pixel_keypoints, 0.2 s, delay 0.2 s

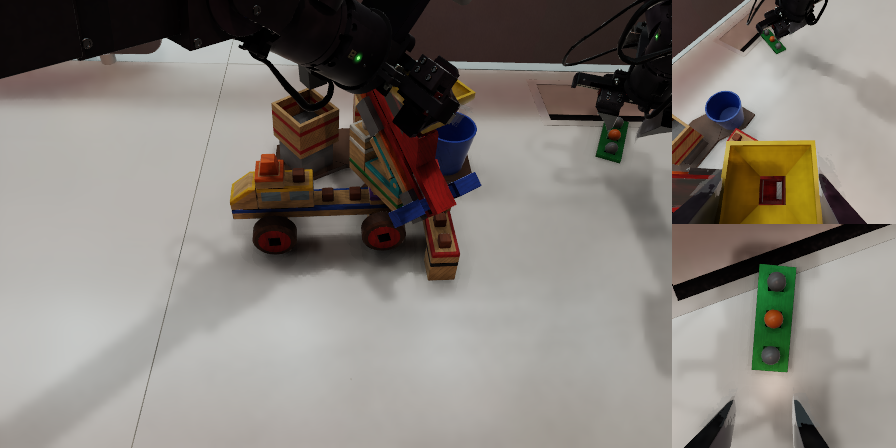R 385 -128 757, 13 36 92, 94 27 -23, 35. L 81 -118 507, 66 13 74, 52 63 -57, 56. Camera 533, 2 -68 -74

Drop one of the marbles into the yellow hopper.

R819282520766354516804367518 L499239513599324534576295488
